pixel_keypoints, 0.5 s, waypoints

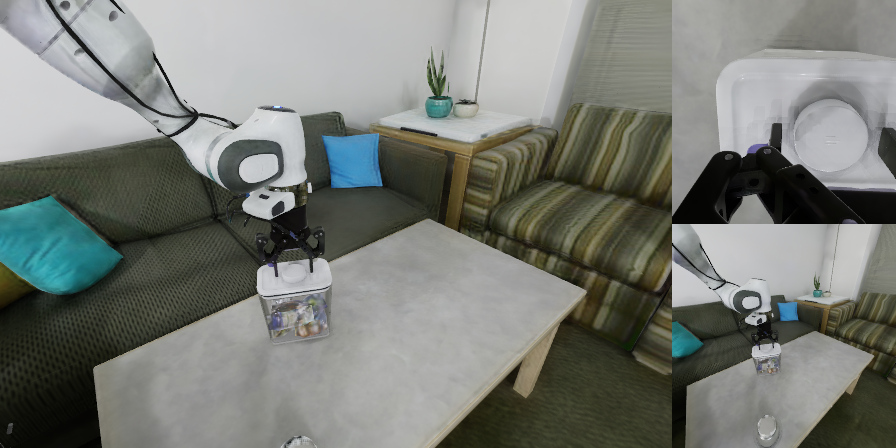R -93 104 741, 2 87 49, 98 -10 15, 72. Camera 616, -2 -88 -48

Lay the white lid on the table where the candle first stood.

R455499499436573498481566500
